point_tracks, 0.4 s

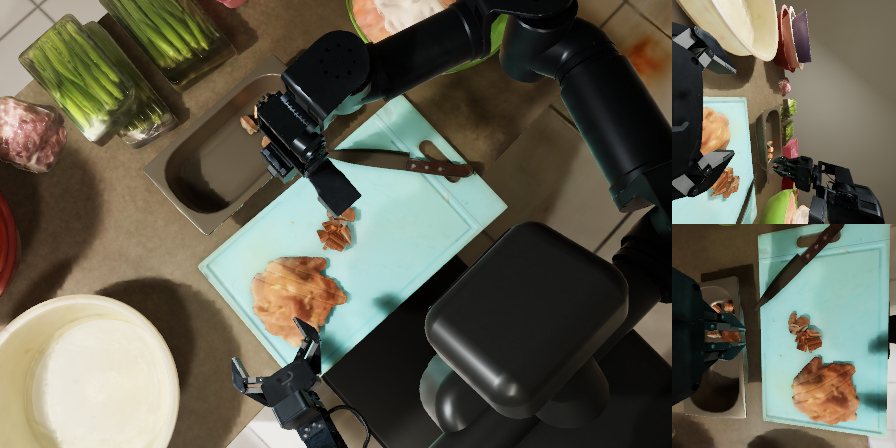R -74 -98 912, -7 13 99, -75 64 -14, 17. L -120 173 857, -53 -76 37, 84 -54 10, 107. Camera 1012, 0 -16 -99
0: (292.1, 147.6, 0.794)
1: (300.7, 160.1, 0.915)
2: (284.4, 173.6, 0.910)
10: (299.5, 397.2, 0.813)
11: (294.7, 309.7, 0.863)
12: (227.9, 353.7, 0.850)

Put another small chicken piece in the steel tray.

0: (274.5, 128.7, 0.809)
1: (280.1, 146.9, 0.930)
2: (264.0, 154.6, 0.923)
